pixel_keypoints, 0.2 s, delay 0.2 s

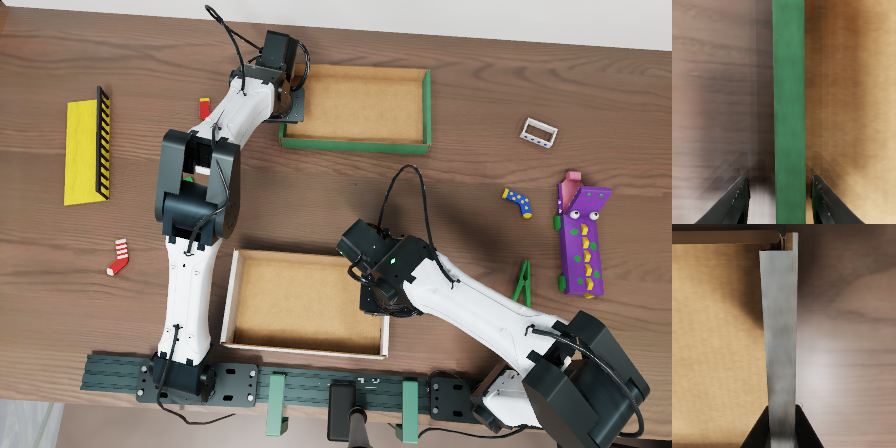R 89 137 866, 0 33 94, 100 7 -2, 9. L -110 -235 1032, 3 -7 100, 100 4 -2, 30. Camera 925, 1 -31 -95

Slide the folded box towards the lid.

R570542520555569518566570518 L436299442460316449432315449
